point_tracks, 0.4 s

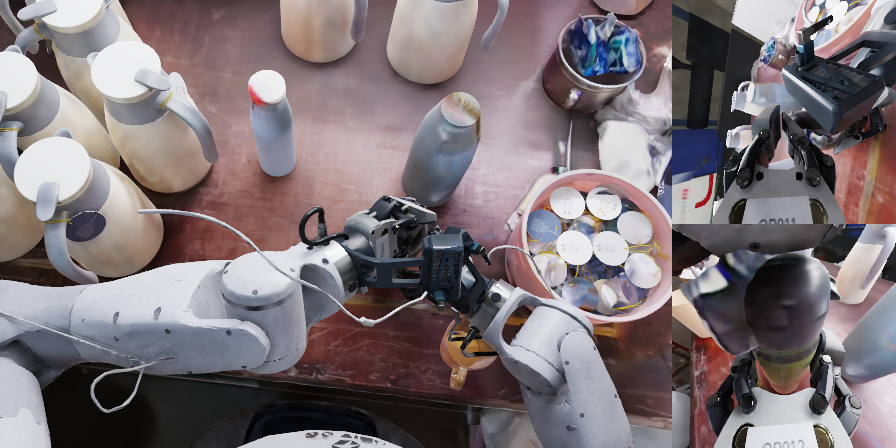R 76 20 781, -78 -55 31, 63 -73 28, 74. L 104 -14 685, 72 -40 57, 7 85 52, 0. Camera 874, 3 -34 -94
0: (463.7, 288.8, 0.744)
1: (370.0, 263.6, 0.767)
2: (410.5, 213.9, 0.794)
10: (352.0, 255.3, 0.617)
11: (421.0, 219.7, 0.691)
12: (421.1, 205.5, 0.680)

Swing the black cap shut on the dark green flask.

0: (462.3, 290.4, 0.750)
1: (378.3, 255.2, 0.781)
2: (400.8, 227.4, 0.797)
10: (350.1, 260.4, 0.630)
11: (415.7, 227.8, 0.708)
12: (416.1, 213.8, 0.698)
